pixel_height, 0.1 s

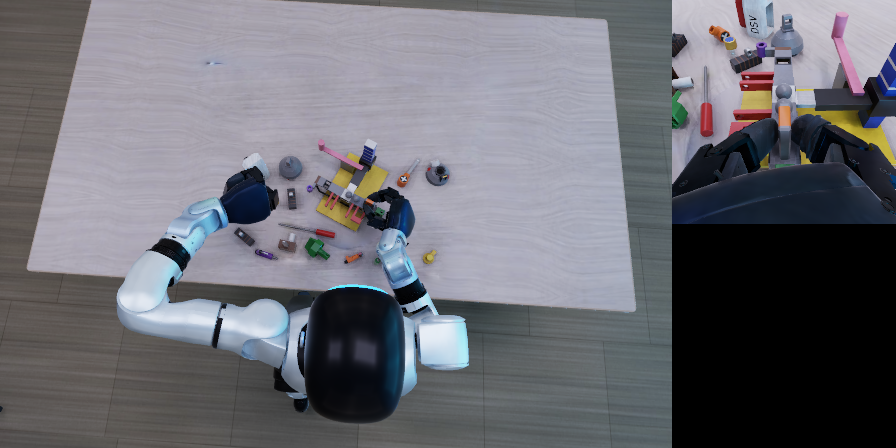R 77 925 264, -76 49 42, 49 1 87, 8, tips -15 84 124, -14 98 123, -51 51 53. L -177 809 270, -15 68 72, 98 20 1, 26, tips 2 66 126, 3 98 131, 43 43 56. Camera 996, 0 97 23, 100 0 0

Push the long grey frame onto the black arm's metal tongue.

R368204070500500498492t500500500 L252187187500500500506t500501500
